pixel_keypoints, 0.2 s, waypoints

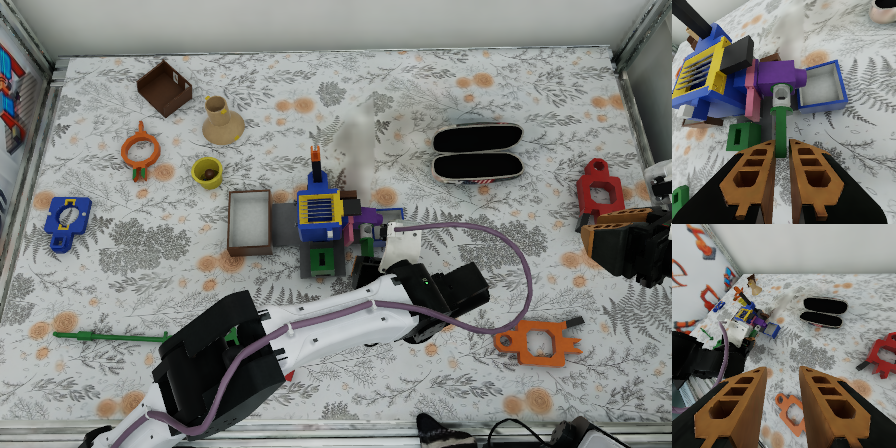R 321 7 648, -59 -29 75, 80 -32 50, 30. L 51 64 839, -28 -33 90, 93 12 34, 8. Camera 845, -1 -42 -91

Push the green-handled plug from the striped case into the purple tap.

R863558500748519498772497501 L561611501538560500527558503
